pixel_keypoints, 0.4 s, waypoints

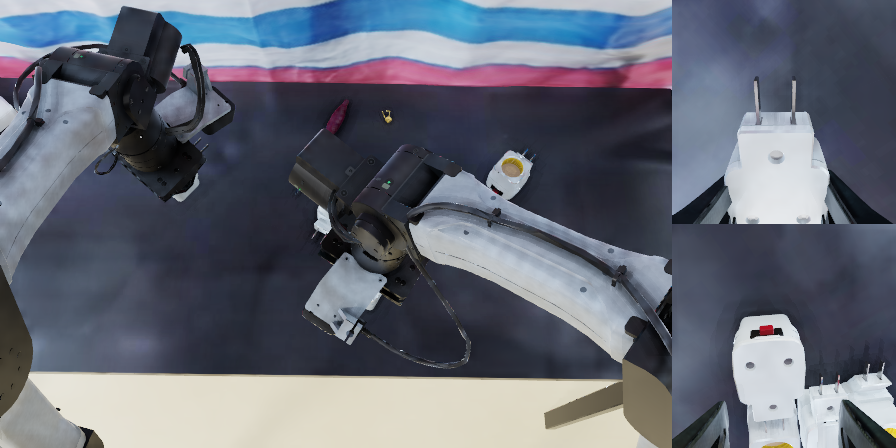R 37 50 803, -8 30 95, -85 -52 9, 56. L -196 -63 843, 5 23 97, 74 65 -19, 41. Camera 855, -2 -36 -93

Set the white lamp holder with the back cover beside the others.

R624439516612537508587443523 L371430451408480462394466453
